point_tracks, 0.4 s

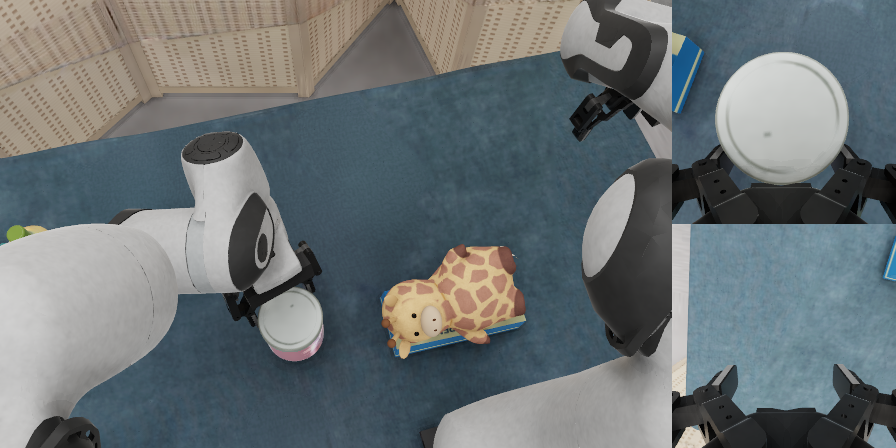R 408 -153 941, 0 39 92, -90 39 -17, 85. L -81 123 934, 17 64 75, -86 47 -20, 81. Camera 1012, 0 -39 -92
0: (640.7, 74.4, 0.831)
1: (633.1, 110.7, 0.950)
2: (575.6, 135.7, 0.932)
10: (261.4, 258.0, 0.844)
11: (252.6, 322.4, 0.924)
12: (311.3, 289.1, 0.944)

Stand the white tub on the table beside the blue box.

0: (640.5, 74.3, 0.831)
1: (632.9, 110.8, 0.950)
2: (575.5, 135.7, 0.932)
10: (261.0, 264.1, 0.862)
11: (263.9, 320.2, 0.945)
12: (298.9, 300.3, 0.958)
